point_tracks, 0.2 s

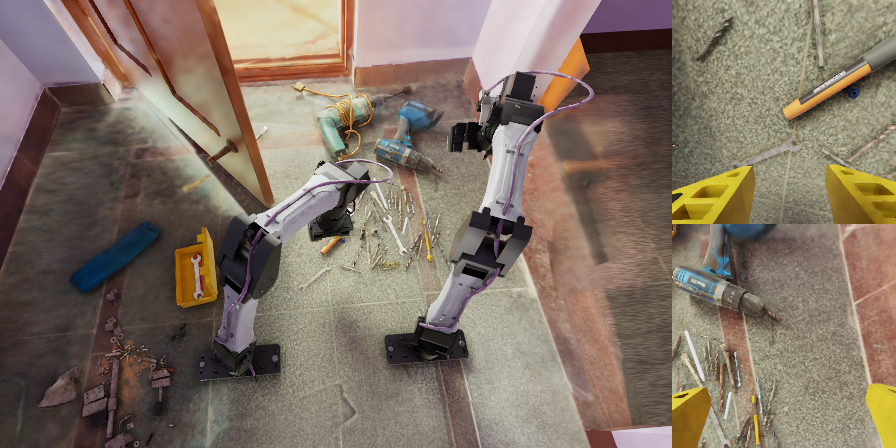R 342 -192 893, 3 -2 100, 100 6 -3, 94. L -25 32 954, -14 47 87, 96 -14 23, 41. Camera 964, -1 -47 -88
0: (496.1, 134.2, 0.773)
1: (452.7, 144.1, 0.895)
2: (500.0, 146.7, 0.891)
10: (332.2, 213.2, 0.849)
11: (337.6, 234.4, 0.961)
12: (314.9, 238.0, 0.947)

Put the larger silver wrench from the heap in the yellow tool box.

0: (496.0, 134.3, 0.773)
1: (452.6, 144.1, 0.895)
2: (500.0, 146.7, 0.891)
10: (349.9, 215.3, 0.861)
11: (349.7, 232.7, 0.977)
12: (328.0, 236.8, 0.959)
